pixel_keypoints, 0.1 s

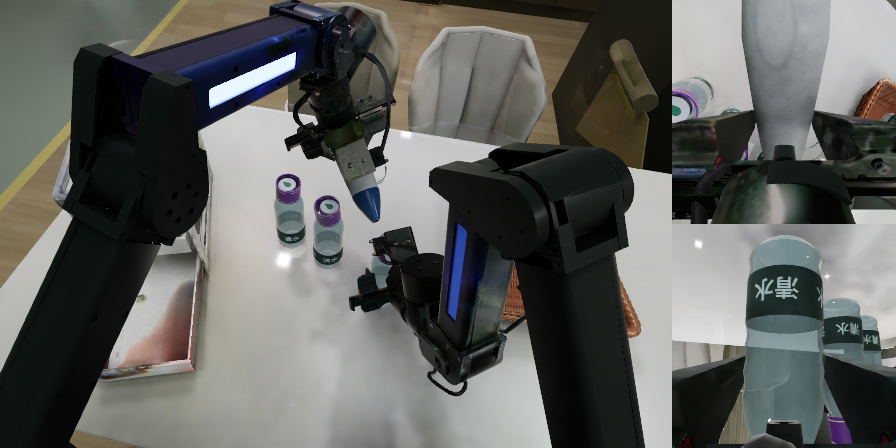R 84 78 705, -25 -31 92, -96 21 -19, 55. L 20 -123 677, 21 35 91, 93 -37 -7, 54. Camera 693, 3 -60 -80

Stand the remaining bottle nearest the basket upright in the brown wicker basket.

R595607509558554496531582483 L496321500521382502502394498
